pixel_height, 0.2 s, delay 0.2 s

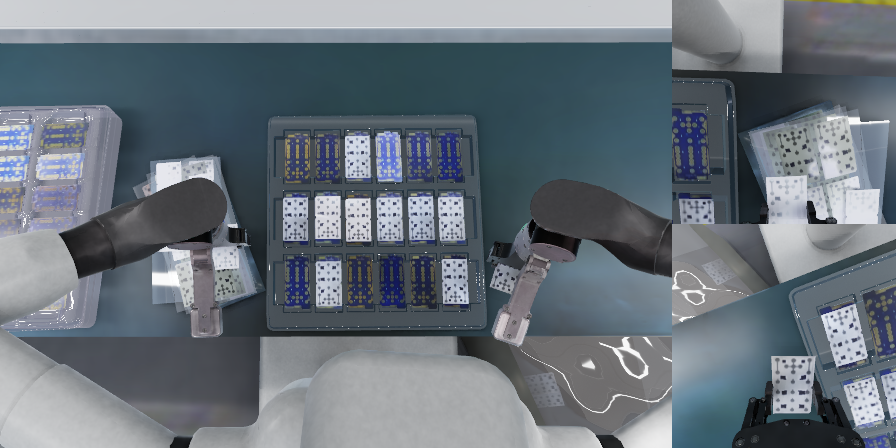R 286 1057 121, 1 100 -10, -94 5 34, 43. L -190 1080 162, -1 100 0, -100 -1 -7, 43. Camera 1137, 0 98 18, 100 0 0

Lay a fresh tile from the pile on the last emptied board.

R545283081497514499493 L233250058500500500493
